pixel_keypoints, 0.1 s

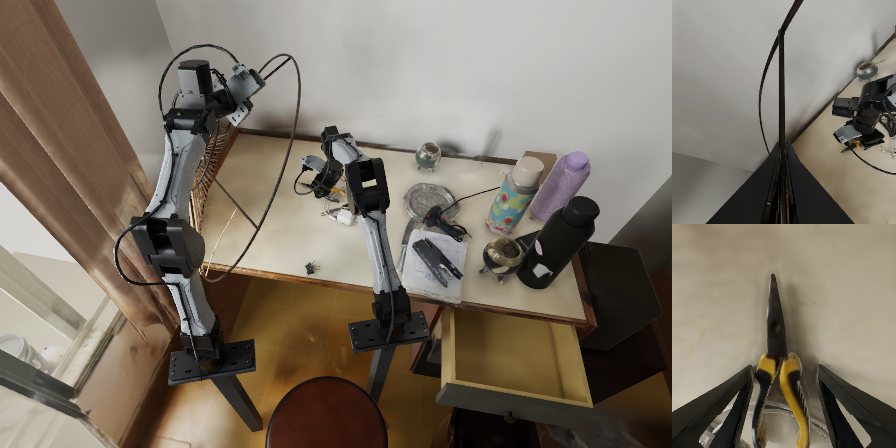R -47 -121 1325, -31 47 82, 44 -70 57, 67. L -212 -326 947, 43 -50 75, 62 77 16, 6. Camera 969, 0 -63 -78

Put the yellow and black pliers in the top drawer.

R496424505481466505490445502 L383324503417309502412300503
